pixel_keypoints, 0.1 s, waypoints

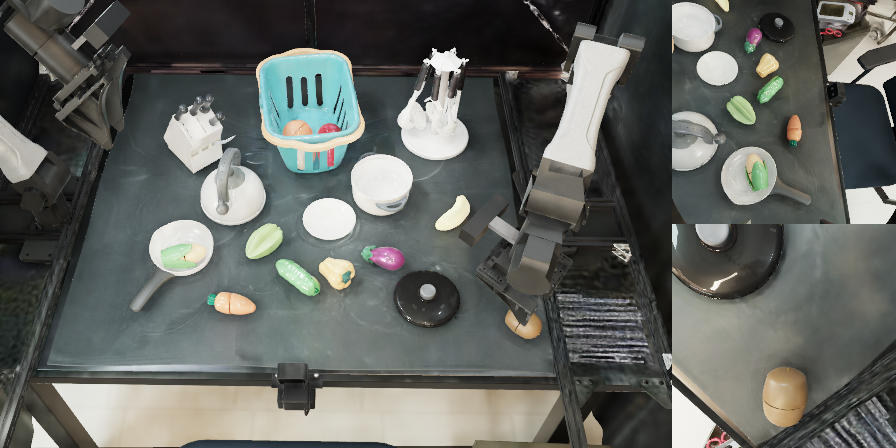R 313 128 1096, -5 56 82, 66 -60 45, 66. L -333 -134 1031, 64 64 42, -7 59 -80, 52. Camera 1036, 0 -62 -79

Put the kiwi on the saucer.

R721565500682652499715597500 L205271499263379497281341500
